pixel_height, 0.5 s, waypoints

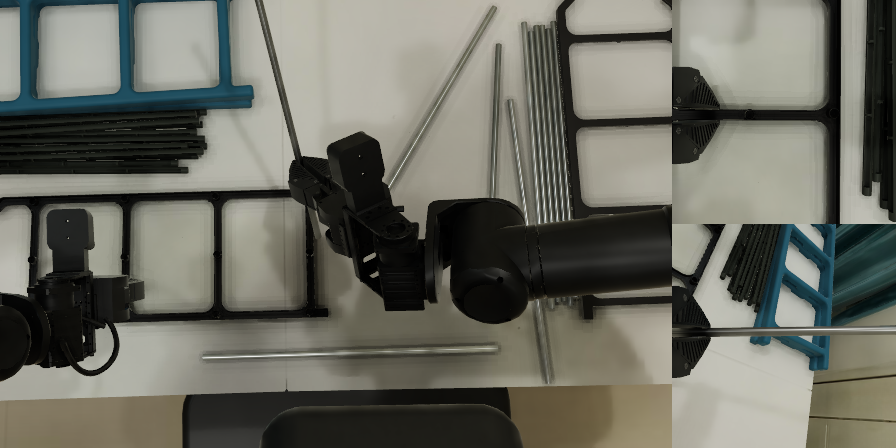R -40 1013 240, -46 71 54, 87 23 44, 8. L -297 1135 100, -1 98 17, 100 0 3, 11. Camera 1156, 0 99 17, 100 0 0

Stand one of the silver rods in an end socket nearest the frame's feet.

R309174155538459524492 L123289028501501500524
